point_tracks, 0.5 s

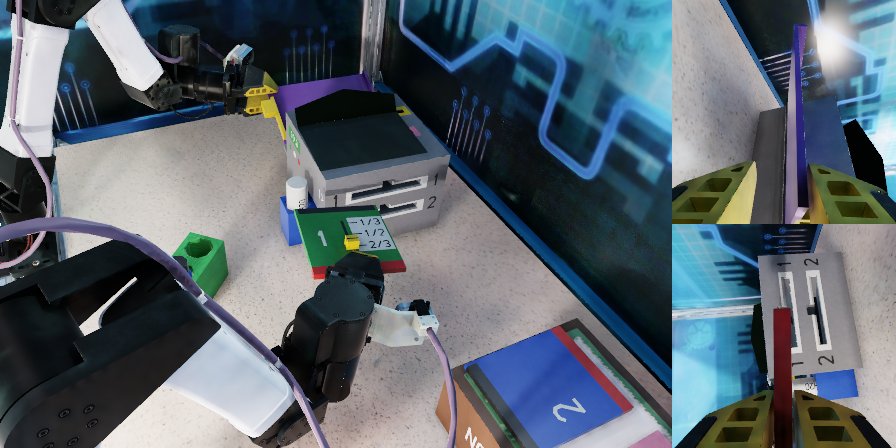R 35 54 715, 26 -55 79, -10 80 59, 8. L -124 -248 1087, 99 12 10, 15 -50 -85, 27. Camera 658, 3 -74 -67
0: (340.2, 333.0, 0.620)
1: (365.4, 257.9, 0.707)
2: (362.7, 274.6, 0.723)
10: (208.3, 85.8, 1.075)
11: (272.0, 86.3, 1.067)
12: (270.7, 103.2, 1.107)

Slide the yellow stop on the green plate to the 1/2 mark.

0: (233.5, 305.5, 0.618)
1: (290.0, 233.5, 0.691)
2: (290.1, 245.2, 0.705)
10: (181.2, 80.8, 1.016)
11: (248.6, 85.7, 1.012)
12: (247.0, 102.4, 1.054)
